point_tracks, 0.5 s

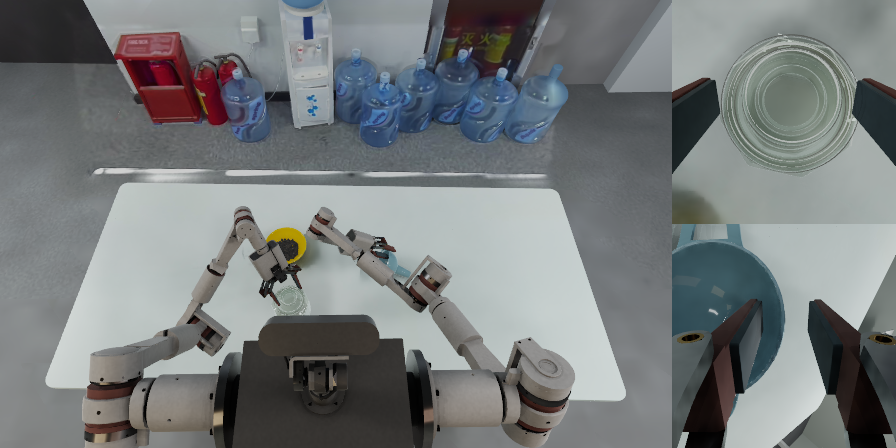R 179 98 1358, 77 22 59, 55 -69 -47, 28. L -144 219 1210, 32 77 56, -76 56 -33, 74. Camera 1305, -1 -53 -85
0: (362.6, 245.8, 1.287)
1: (384.0, 257.0, 1.369)
2: (392.7, 247.8, 1.347)
10: (273.2, 267.9, 1.143)
11: (276.6, 305.1, 1.195)
12: (301.2, 286.1, 1.226)

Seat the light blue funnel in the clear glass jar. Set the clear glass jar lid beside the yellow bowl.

0: (364.0, 246.0, 1.290)
1: (388.1, 254.4, 1.365)
2: (391.7, 250.6, 1.356)
10: (273.4, 268.8, 1.144)
11: (281.6, 302.2, 1.201)
12: (296.8, 290.5, 1.221)
